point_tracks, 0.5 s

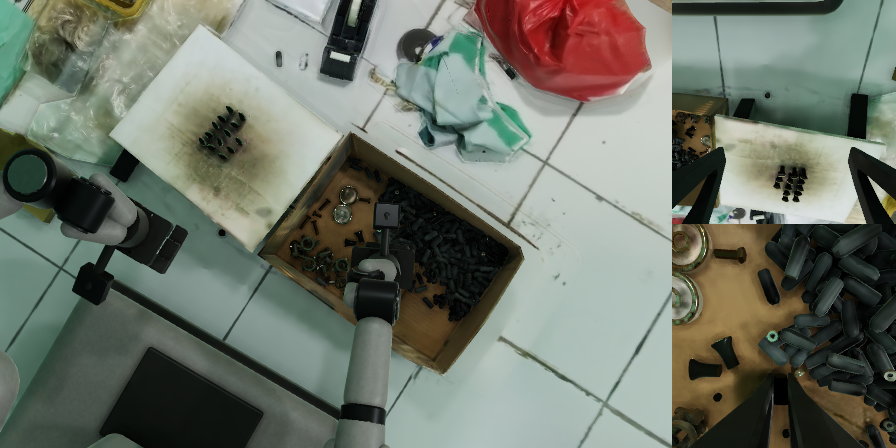R 77 48 1443, 2 -27 96, 100 7 -1, 10. L -272 14 1190, 3 12 99, -87 -49 9, 89. Camera 1462, 0 -8 -100
0: (382.7, 274.4, 1.328)
1: (371.9, 251.2, 1.444)
2: (389.3, 252.5, 1.443)
10: (120.9, 223.4, 1.071)
11: (112.8, 214.8, 1.195)
12: (177.8, 252.3, 1.186)

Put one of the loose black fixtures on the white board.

0: (378.0, 269.5, 1.283)
1: (370.0, 245.7, 1.399)
2: (381.9, 246.3, 1.399)
